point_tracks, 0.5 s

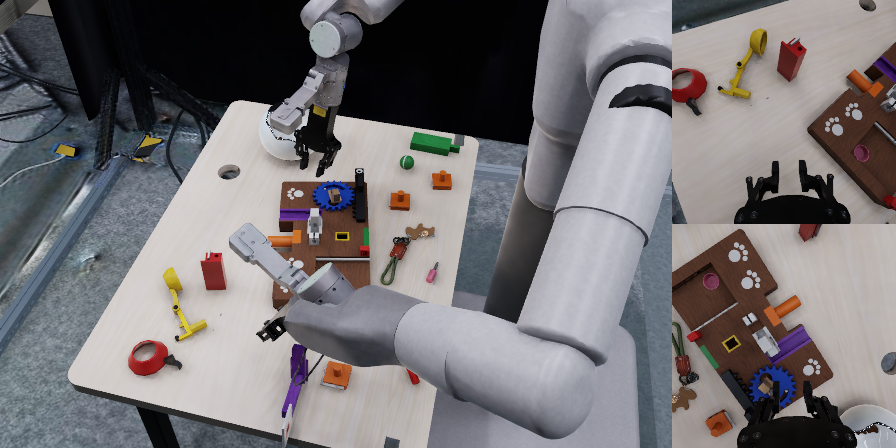R -44 -112 1289, -18 82 55, -84 -42 34, 29. L -95 153 1103, -37 21 90, 66 -63 41, 25. Camera 984, 0 -69 -72
0: (323.6, 107.2, 1.224)
1: (323.5, 169.9, 1.281)
2: (302.2, 160.0, 1.298)
10: (301.5, 311.4, 0.994)
11: (287.0, 309.1, 1.112)
12: (268.0, 328.0, 1.094)

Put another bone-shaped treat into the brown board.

0: (331.9, 93.1, 1.238)
1: (323.1, 155.3, 1.294)
2: (308.2, 141.5, 1.320)
10: (301.5, 311.5, 0.994)
11: (286.9, 309.2, 1.112)
12: (268.1, 327.9, 1.094)
